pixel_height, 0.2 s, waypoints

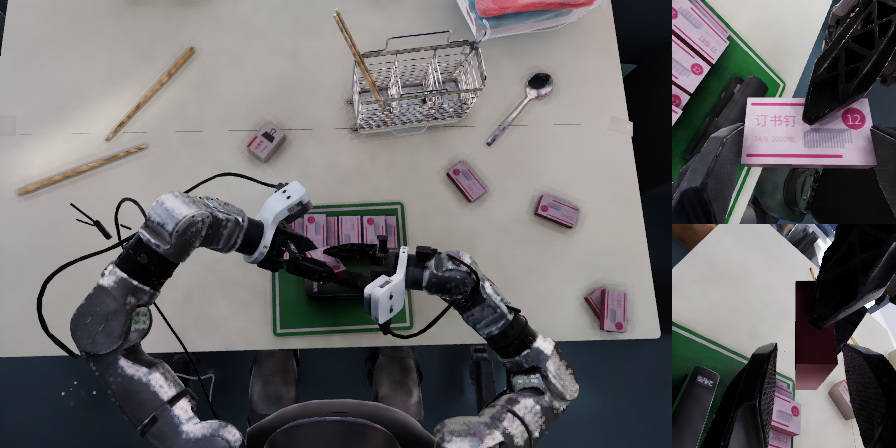R 1 697 90, -97 23 12, -6 -65 76, 36. L -13 691 95, 81 55 -20, 36 -73 -59, 68. Camera 863, 1 98 21, 100 -1 0

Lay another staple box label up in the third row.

R341265168500500500501 L322261172500500500488
